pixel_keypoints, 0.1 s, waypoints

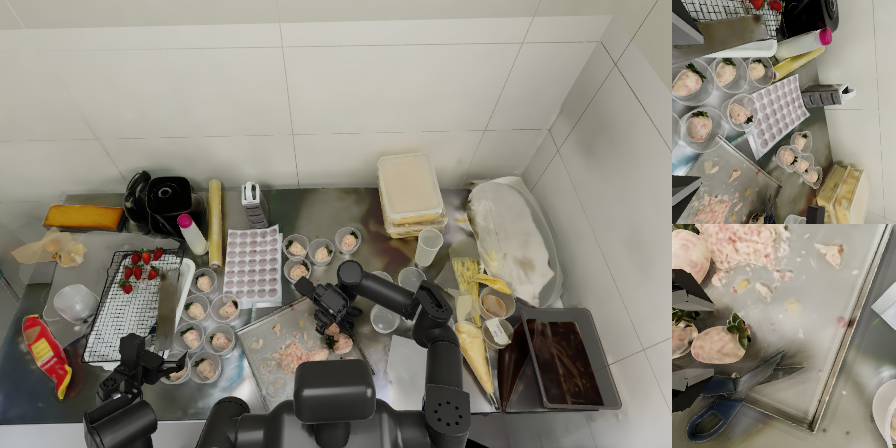R -25 329 1313, -3 55 83, 65 -62 43, 56. L -448 325 1090, 29 -32 90, 94 30 -19, 107. Camera 1345, 0 -55 -83

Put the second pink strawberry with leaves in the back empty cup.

R491628503486660505498638501
